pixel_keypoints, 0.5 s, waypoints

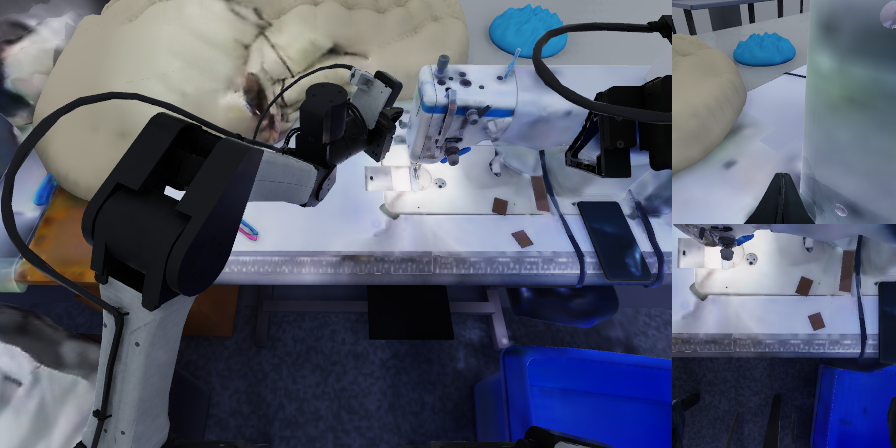R 274 -65 332, -2 6 100, 100 -1 2, 98. L 106 -195 628, 74 -49 46, 66 64 -38, 0. Camera 571, 0 -51 -86

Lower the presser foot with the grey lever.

R905318500727396500853395500 L516378499570346498562337498
